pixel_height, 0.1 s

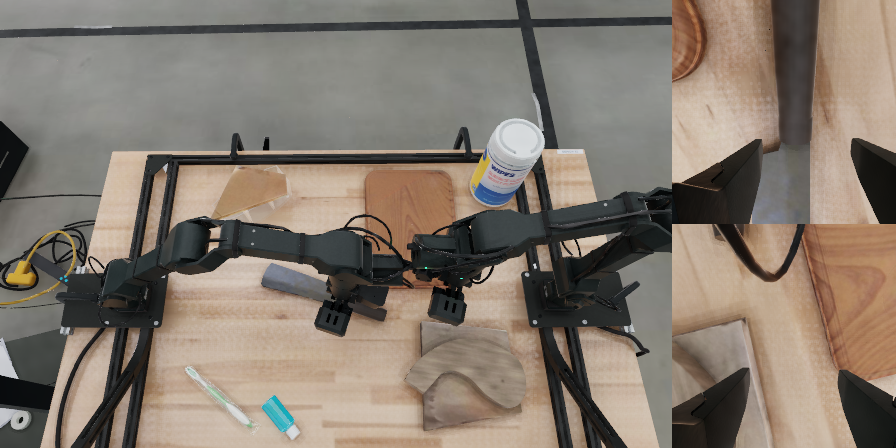R 200 896 292, -12 99 0, 31 3 95, 47. L -1 962 288, -2 100 -1, -32 -1 -95, 47. Camera 1024, -1 90 43, 100 2 0

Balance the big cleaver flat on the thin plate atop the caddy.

R444286128500500500501 L343298059500501501501
